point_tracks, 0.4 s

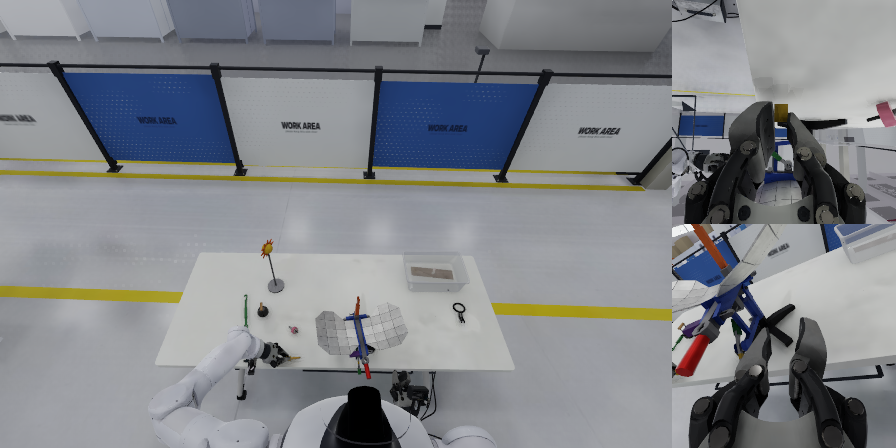R 227 538 1122, -10 -73 68, 91 20 36, 27. L -204 549 1276, 60 49 62, -16 -70 70, 11. Camera 1323, 0 -70 -71
0: (407.6, 411.2, 1.041)
1: (393.4, 373.2, 1.114)
2: (404.4, 373.6, 1.130)
10: (264.2, 351.1, 1.201)
11: (286.0, 354.3, 1.287)
12: (286.4, 361.9, 1.265)

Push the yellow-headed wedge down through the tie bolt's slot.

0: (407.6, 411.2, 1.040)
1: (393.5, 373.2, 1.114)
2: (404.4, 373.6, 1.130)
10: (263.1, 347.3, 1.183)
11: (285.4, 352.0, 1.265)
12: (285.7, 356.9, 1.251)
